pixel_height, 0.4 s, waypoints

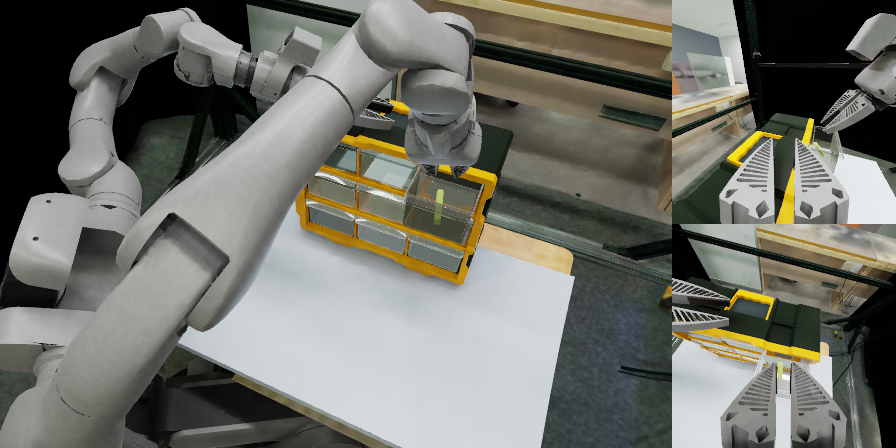R 180 556 624, 23 85 47, 96 -13 -23, 24. L 86 539 752, 94 33 -6, -6 0 -100, 36. Camera 897, 0 74 67, 100 0 0

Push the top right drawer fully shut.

R447178336502483498502 L384115358500500500502
